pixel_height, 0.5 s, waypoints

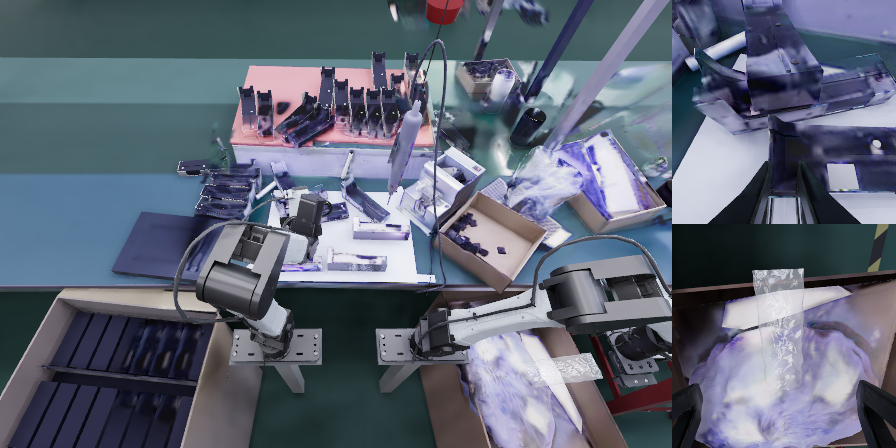R 646 834 178, 12 99 1, 9 0 -100, 97. L -94 790 532, -19 62 76, 97 2 23, 17. Camera 843, 1 84 54, 100 -1 0

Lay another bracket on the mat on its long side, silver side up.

R607356010500500500501 L314214129428511486486
